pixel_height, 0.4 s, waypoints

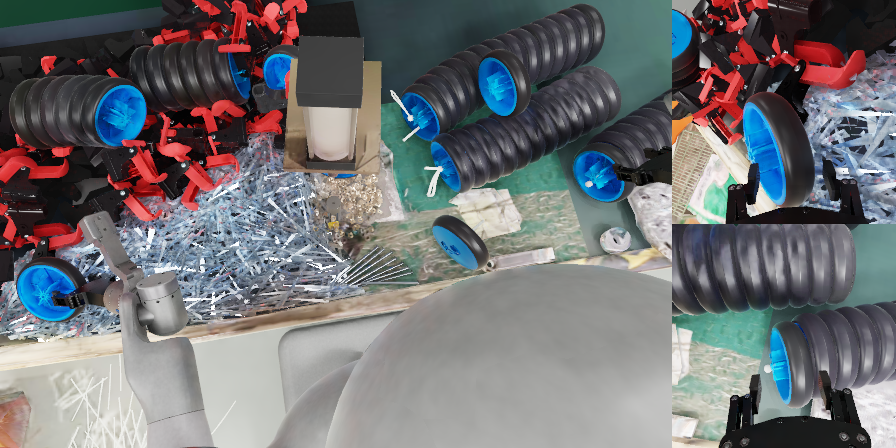R 537 761 325, -11 84 54, 89 -15 42, 55. L -479 852 113, -84 52 17, 52 67 53, 61. Camera 944, 0 96 27, 100 0 0

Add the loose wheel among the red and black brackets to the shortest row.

R637162183500500500501 L071287086500500500501
